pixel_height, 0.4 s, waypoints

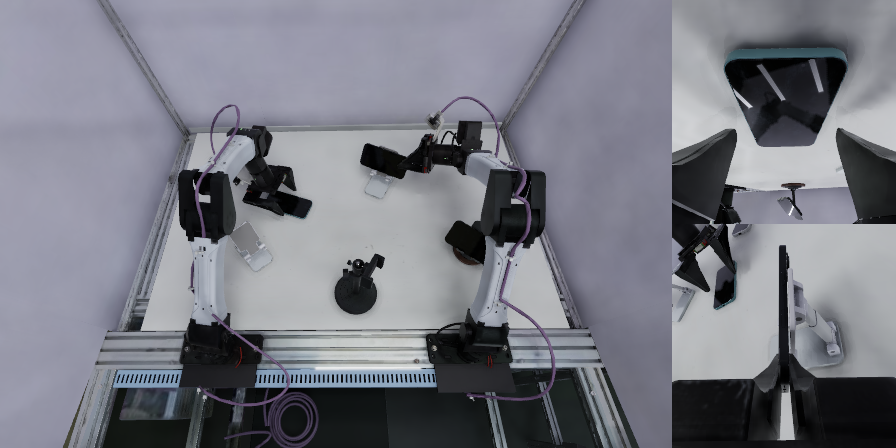R 185 740 637, -91 23 34, 41 47 78, 7. L -177 819 564, 17 98 -5, 35 -1 94, 90. Camera 847, -2 87 50, 100 2 0

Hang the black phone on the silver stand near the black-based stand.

R402168093502499500493 L286202014500500500501
